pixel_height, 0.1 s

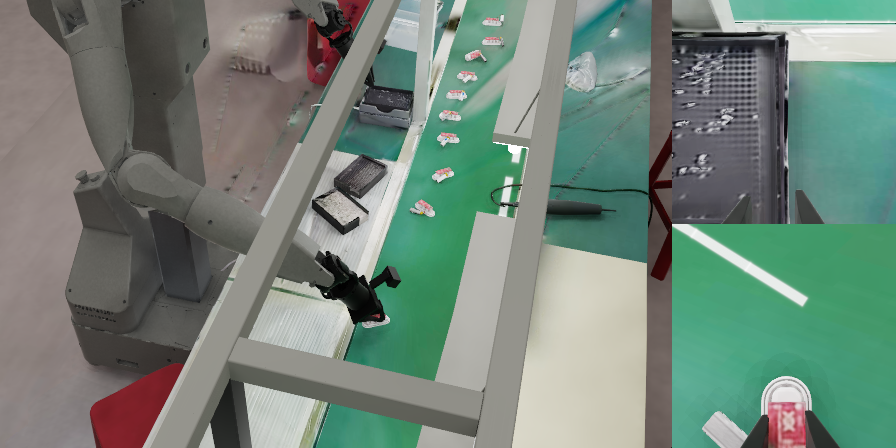R 98 1467 1235, 54 83 15, 27 0 -96, 15. L 100 1372 2037, 55 82 -16, -27 0 -96, 19. Base. Head 0 58. Camera 1517, 0 69 72, 100 0 0

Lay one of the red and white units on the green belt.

R389318048500503500485 L370081145500500500501 B500500500
